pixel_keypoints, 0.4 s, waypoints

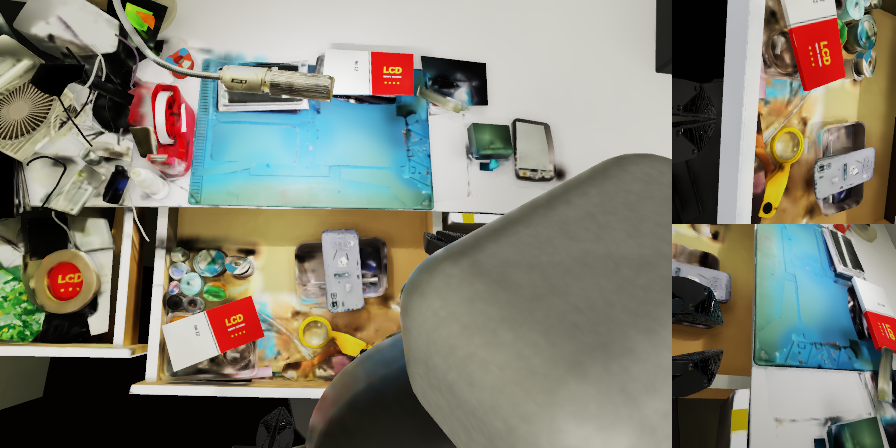R 176 22 848, -46 -38 80, 88 -7 48, 25. L -99 341 855, 10 -43 90, 99 1 -11, 0. Camera 882, 0 -16 -99

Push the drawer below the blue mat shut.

R645563500587520499608516502 L432863506452780505441780505
